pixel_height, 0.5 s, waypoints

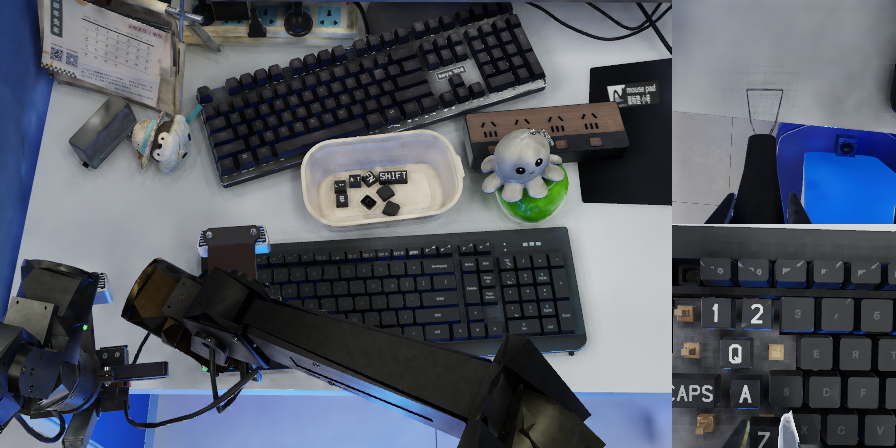R -121 838 285, 0 92 40, 100 -2 5, 14. L -266 793 201, -2 98 18, 100 1 8, 24. Camera 878, -3 90 43, 100 3 0

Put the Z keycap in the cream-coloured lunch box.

R250317050499500500495 L098387085499500500476
